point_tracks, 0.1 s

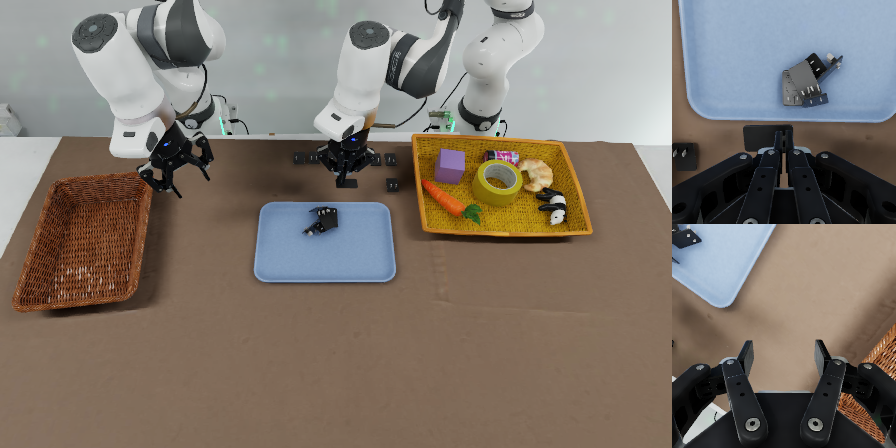R -295 -81 907, 15 56 82, -80 55 -23, 63. L 12 -106 1007, -13 62 77, -99 -2 -15, 5. Camera 868, 2 -58 -81
0: (164.9, 143.3, 0.809)
1: (209.7, 174.1, 0.916)
2: (174.4, 195.5, 0.897)
10: (349.5, 136.8, 0.915)
11: (335.8, 177.4, 1.005)
12: (346.8, 177.8, 1.009)

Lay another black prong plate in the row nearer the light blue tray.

0: (165.0, 143.4, 0.809)
1: (209.9, 174.1, 0.917)
2: (174.3, 195.6, 0.898)
10: (361.1, 139.6, 0.932)
11: (343.4, 175.5, 1.027)
12: (351.4, 174.8, 1.034)
